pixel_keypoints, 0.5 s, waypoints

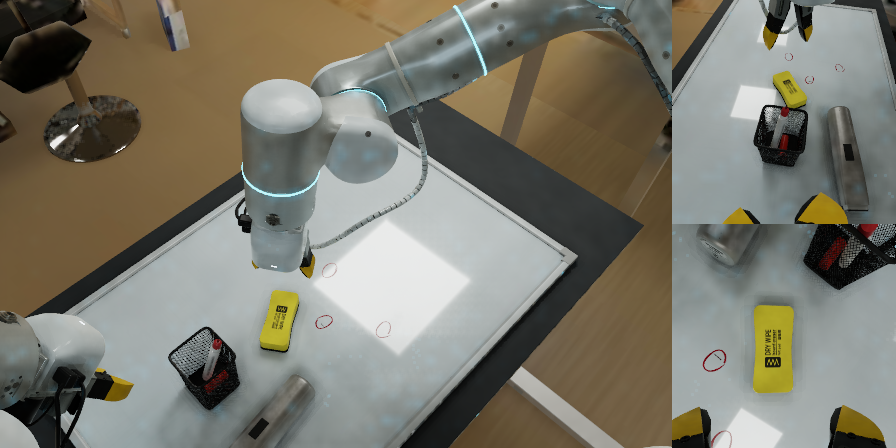R -90 81 1058, -7 64 76, -99 -15 3, 69. L -287 209 822, 33 18 93, 79 49 -37, 24. Camera 1018, 0 -61 -79

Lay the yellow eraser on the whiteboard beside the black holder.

R517412513532504501478486499 L218742500295747501276722499
